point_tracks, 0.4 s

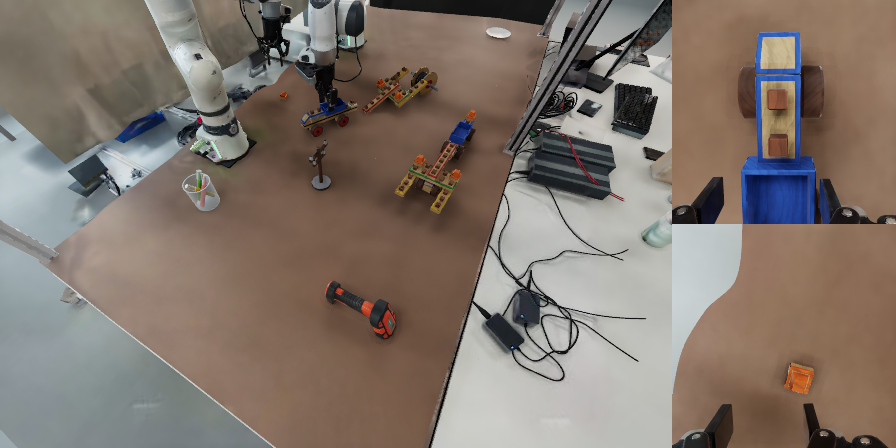R -271 -722 1249, -5 67 74, 100 9 -2, 53. L -39 -481 1128, 2 56 83, -51 -71 49, 69. Camera 765, -2 -56 -83
0: (272.5, 31.5, 1.159)
1: (267.6, 62.4, 1.249)
2: (283.9, 63.8, 1.248)
10: (324.9, 75.8, 1.029)
11: (321.1, 100.2, 1.150)
12: (331.9, 111.0, 1.106)

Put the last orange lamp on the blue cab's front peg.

0: (278.5, 45.3, 1.193)
1: (273.6, 74.4, 1.284)
2: (288.5, 76.7, 1.273)
10: (324.4, 64.6, 0.997)
11: (320.6, 90.4, 1.118)
12: (331.6, 101.5, 1.076)
